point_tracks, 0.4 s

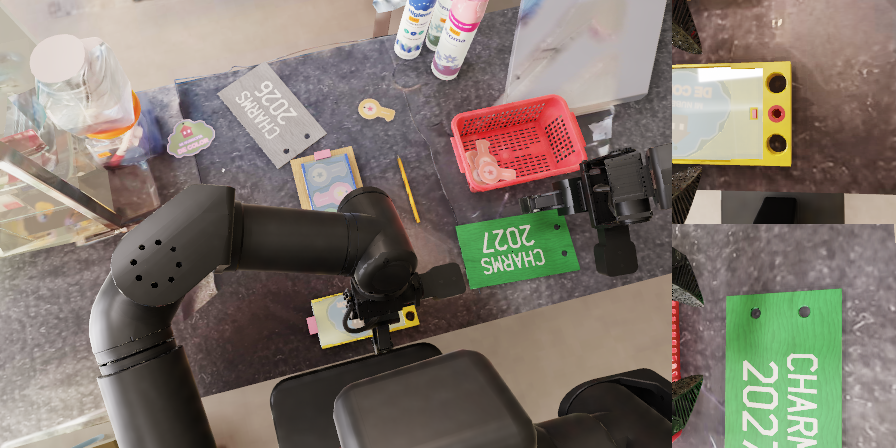R 385 -39 931, -4 5 100, -98 17 -4, 63. L 60 157 919, -1 25 97, 23 94 -24, 95. Camera 931, 0 -26 -97
0: (577.6, 195.8, 0.811)
1: (565.9, 199.0, 0.933)
2: (522.4, 206.7, 0.929)
10: (374.5, 303.2, 0.802)
11: (377.0, 341.2, 0.905)
12: (361.3, 279.4, 0.933)

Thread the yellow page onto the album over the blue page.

0: (577.6, 195.8, 0.811)
1: (566.1, 198.9, 0.933)
2: (522.2, 206.6, 0.929)
10: (374.4, 304.5, 0.810)
11: (377.2, 342.5, 0.911)
12: (361.5, 281.5, 0.940)
